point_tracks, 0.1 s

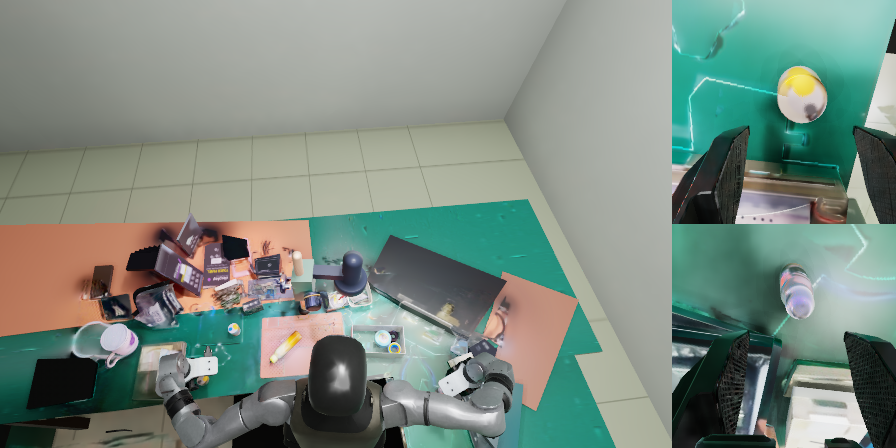R 339 463 1030, -20 60 77, -44 -76 48, 44. L -409 453 1057, 3 53 85, 20 83 -53, 51. Camera 1199, 2 -53 -85
0: (474.4, 373.2, 0.937)
1: (460.5, 396.0, 1.015)
2: (447.1, 374.2, 1.045)
10: (181.5, 369.9, 0.955)
11: (197.5, 390.3, 1.038)
12: (197.6, 365.1, 1.076)

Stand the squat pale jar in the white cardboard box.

0: (474.4, 373.2, 0.937)
1: (460.4, 395.8, 1.015)
2: (447.2, 374.3, 1.045)
10: (182.3, 369.9, 0.957)
11: (198.8, 389.9, 1.041)
12: (198.7, 365.0, 1.077)
